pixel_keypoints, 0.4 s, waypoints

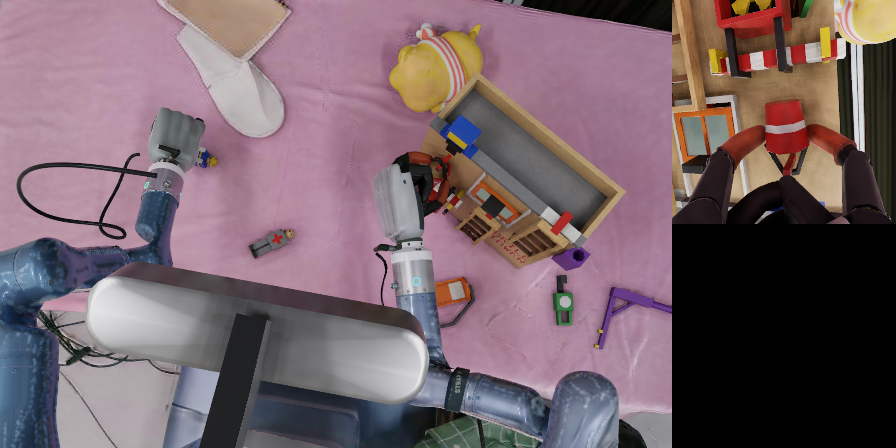R 154 -78 940, 78 -50 37, -56 -83 5, 33, tips 28 103 116, 23 131 140, 4 69 73, -14 77 67, -32 79 67. L -274 -130 1118, -24 11 96, 27 -95 18, 42, tips -17 90 123, -3 127 150, 7 71 81, 25 77 72, 45 80 77. Camera 1111, 0 -18 -98

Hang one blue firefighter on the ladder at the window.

R541481500604431501596415499i500500500l500500500 L350373520354376517345419518t500500500i500500500r500500500
